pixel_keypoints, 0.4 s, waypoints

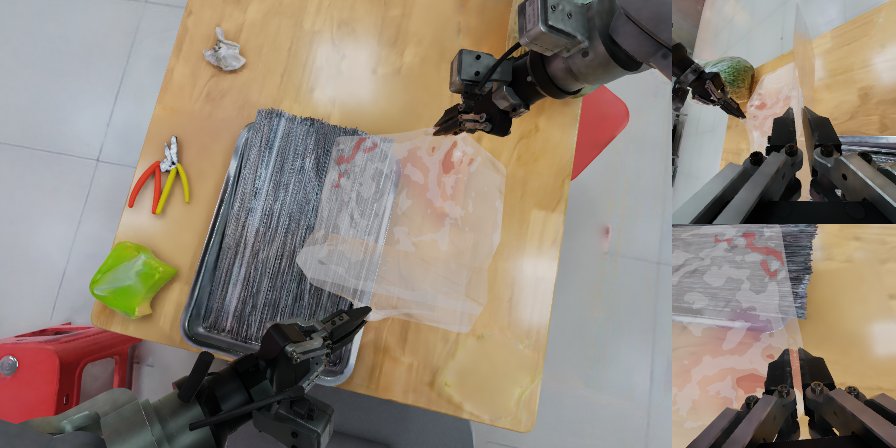R 148 -136 572, -43 15 89, 2 -99 17, 9. L 29 97 423, 76 -32 56, -7 82 57, 9. Camera 690, -5 -16 -99

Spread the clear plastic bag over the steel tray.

R596307512543368511542349508 L340761631440672583439659590
